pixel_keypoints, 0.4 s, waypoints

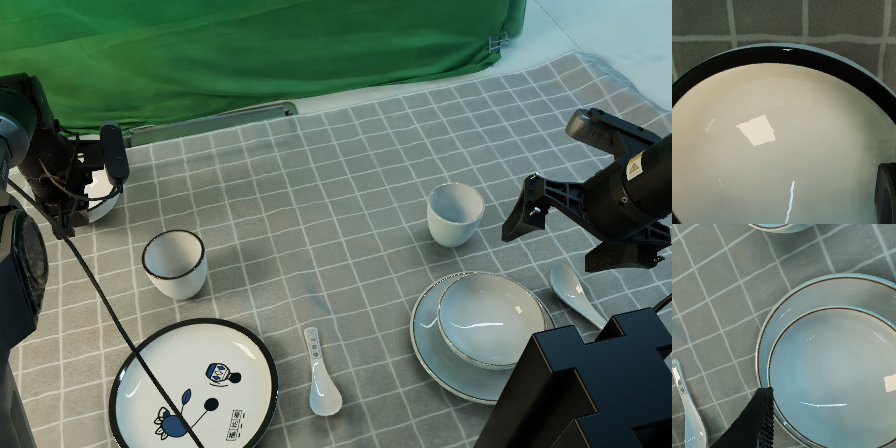R 231 21 629, -33 42 84, 92 32 20, 98. L -343 -13 794, -6 49 87, 28 84 -46, 9. Camera 661, 0 -63 -77

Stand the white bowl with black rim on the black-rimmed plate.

R869465489749474536850554491 L199372455236464465235446460
